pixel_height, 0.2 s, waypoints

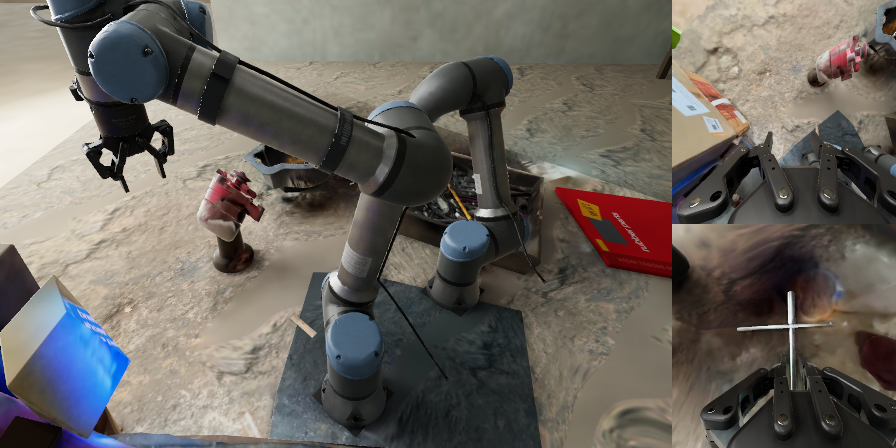R 152 877 1391, -19 94 29, 84 0 54, 21. L -353 378 614, -9 99 14, 76 -2 65, 61. Camera 892, -1 62 79, 100 1 0

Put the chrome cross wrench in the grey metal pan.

R375181017500500500499 L143179514500500500501
